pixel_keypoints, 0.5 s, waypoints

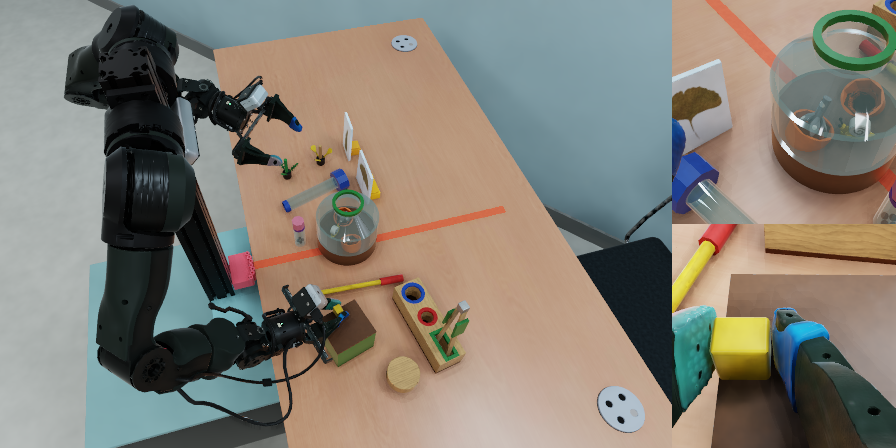R 6 164 902, 81 -20 55, 51 71 -49, 18. L -100 -165 971, 89 45 6, -35 77 -53, 92. Camera 922, 0 -57 -82

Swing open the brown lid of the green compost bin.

R452662480501615480509637490
